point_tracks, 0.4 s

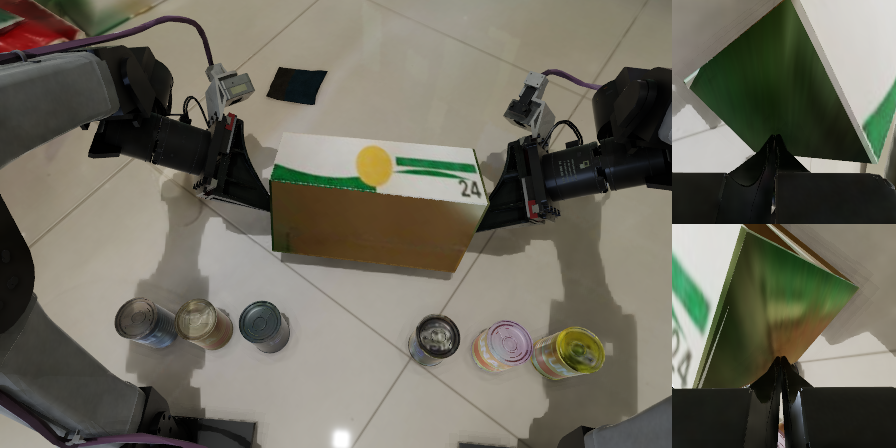R 185 -4 517, -77 17 62, 63 9 77, 0. L -94 -32 529, 86 23 46, 48 -3 -87, 0. Camera 577, -4 -44 -90
0: (584.7, 202.3, 0.443)
1: (475.3, 220.3, 0.509)
2: (480.9, 221.9, 0.524)
10: (171.0, 174.4, 0.473)
11: (268.1, 199.5, 0.520)
12: (263.2, 200.8, 0.537)

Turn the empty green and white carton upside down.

0: (572.6, 186.7, 0.440)
1: (462.0, 205.6, 0.497)
2: (467.2, 213.1, 0.511)
10: (180.1, 167.3, 0.472)
11: (277.1, 194.5, 0.514)
12: (271.4, 201.5, 0.529)
